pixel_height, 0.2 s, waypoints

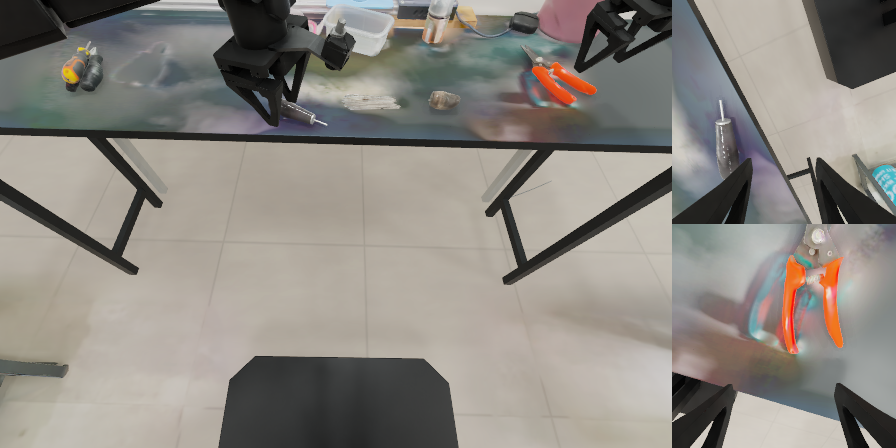R 419 273 450, -3 100 8, 94 0 35, 77. L -70 275 334, 9 100 -4, -40 0 -92, 49. Base. Camera 363, 1 87 49, 100 -2 0

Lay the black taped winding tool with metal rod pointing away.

R603058090500500500501 L281106088500500500501 B510500500
